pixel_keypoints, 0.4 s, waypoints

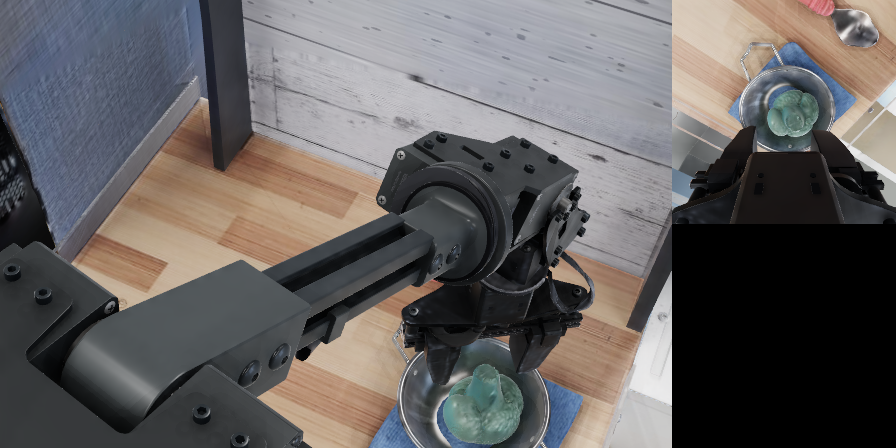R 85 76 601, -1 59 80, 99 -11 10, 41. Camera 626, 0 -59 -81

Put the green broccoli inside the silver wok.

R677510494594700496703679495
